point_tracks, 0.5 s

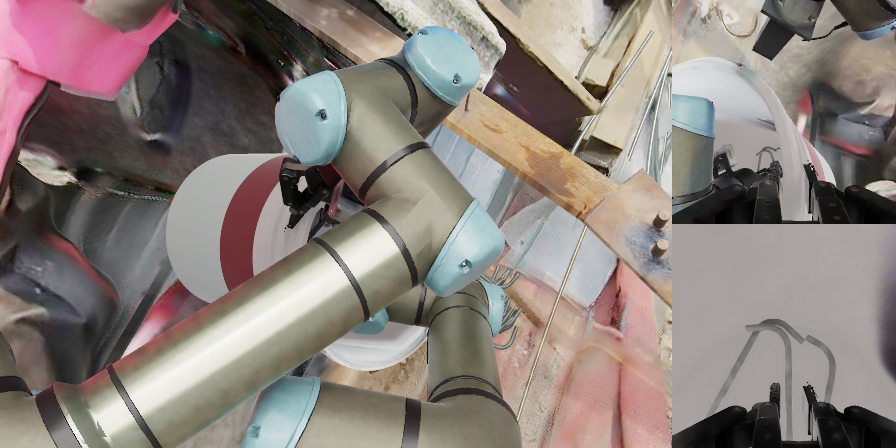R -133 59 1243, -72 22 66, -68 -1 -74, 21. L -39 -4 930, -45 47 76, -88 -37 -30, 21. Camera 1242, 0 -37 -93
0: (305.7, 245.4, 1.164)
1: (264.5, 259.6, 1.258)
2: (245.9, 260.1, 1.228)
10: (349.3, 170.0, 0.839)
11: (289.3, 214.8, 0.924)
12: (319.2, 227.0, 0.936)

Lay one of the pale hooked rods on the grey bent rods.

0: (303.9, 247.2, 1.168)
1: (262.7, 260.3, 1.262)
2: (244.5, 261.1, 1.232)
10: (349.2, 170.2, 0.839)
11: (296.9, 218.1, 0.927)
12: (311.5, 224.2, 0.933)
